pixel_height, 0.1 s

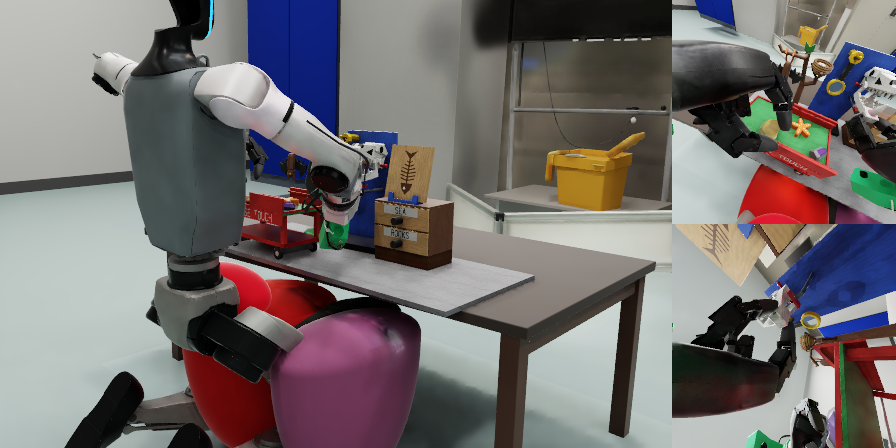R 26 181 1304, 61 -10 78, -79 1 62, 25, tips 4 70 132, 2 104 125, -42 41 60. L -181 180 1330, 40 85 -34, -82 16 -56, 19, tips 5 -72 128, 2 -100 124, -42 -40 59. Camera 352, 0 20 98, 100 0 0

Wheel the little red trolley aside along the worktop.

R351182169502498500475t500500500i500501500 L250178173500500500506t500500500
